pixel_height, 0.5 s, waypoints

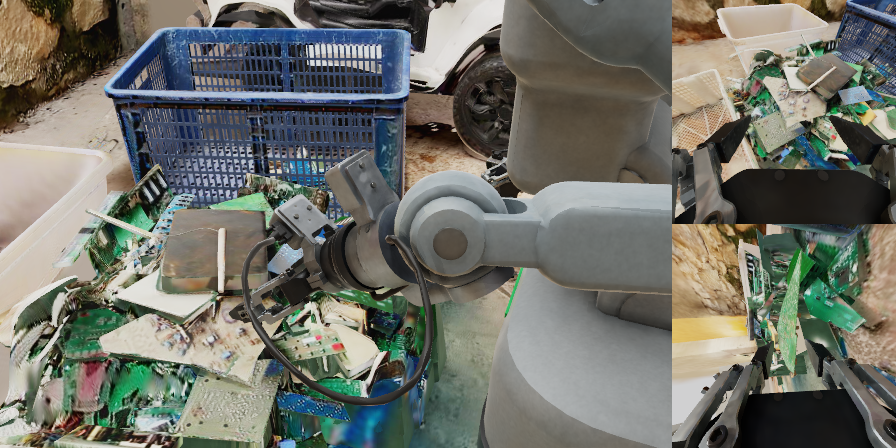R 244 723 1213, -88 28 -39, 23 96 17, 46. L -83 505 664, -61 61 50, 61 -4 79, 101. Camera 859, 0 53 85, 100 0 0

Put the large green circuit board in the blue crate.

R464214124494501500499
